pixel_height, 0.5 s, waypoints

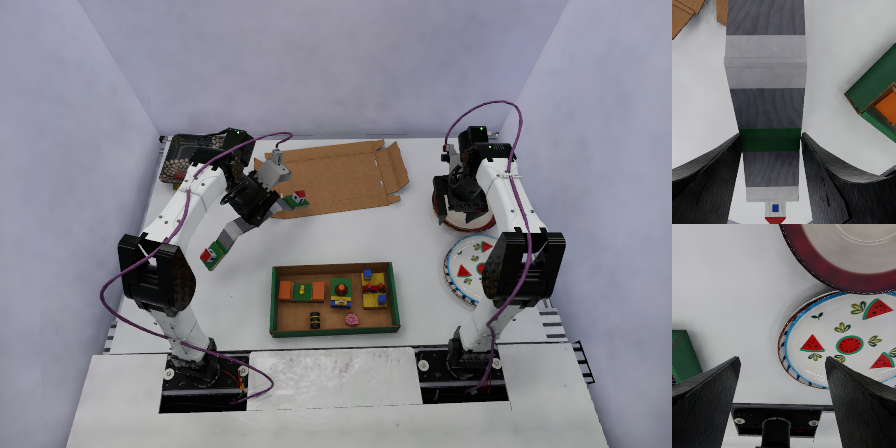R 306 803 501, -2 98 20, 100 0 6, 66. L -206 802 504, 26 94 21, 64 0 -76, 47. Camera 953, 0 86 51, 100 -1 0

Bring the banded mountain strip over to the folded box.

R454218150500500500499 L323212142502568499455
